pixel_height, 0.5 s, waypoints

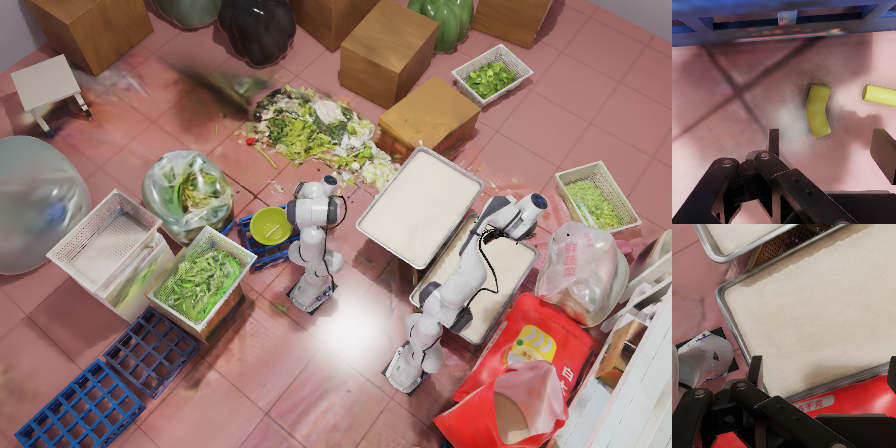R 649 1988 969, -22 98 5, 87 17 47, 88. L -85 2546 1357, -24 97 -9, -28 2 96, 68. Camera 2611, 1 89 46, 100 -1 0

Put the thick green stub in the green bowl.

R493239623500500500501 L314218060502497501499
